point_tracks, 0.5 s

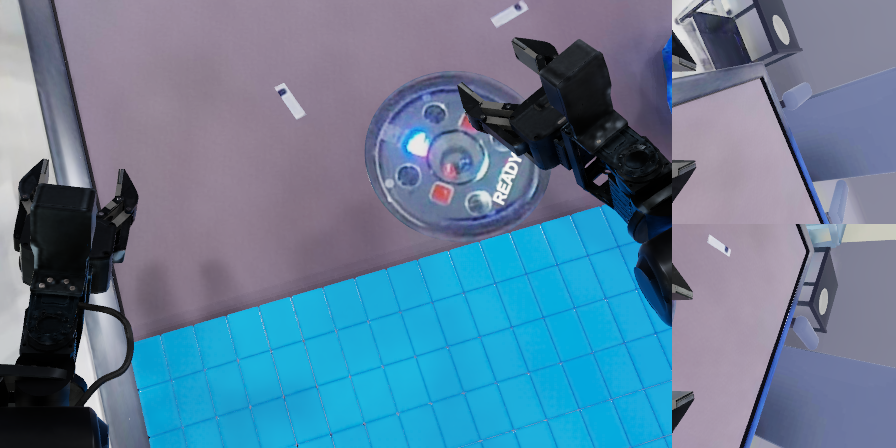R 164 -158 874, -52 -60 61, 77 -64 3, 67. L -252 -46 834, -7 -75 66, 96 12 24, 67. Camera 925, 0 -33 -94
0: (572.4, 133.9, 0.801)
1: (461.3, 99.0, 0.873)
2: (524.7, 46.8, 0.876)
10: (65.3, 272.8, 0.754)
11: (127.6, 184.2, 0.844)
12: (37.4, 172.3, 0.823)

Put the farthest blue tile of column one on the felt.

0: (535.3, 165.5, 0.797)
1: (427.8, 176.6, 0.884)
2: (459.4, 101.3, 0.882)
10: (88.1, 346.8, 0.747)
11: (143.7, 281.1, 0.861)
12: (70.0, 238.8, 0.822)
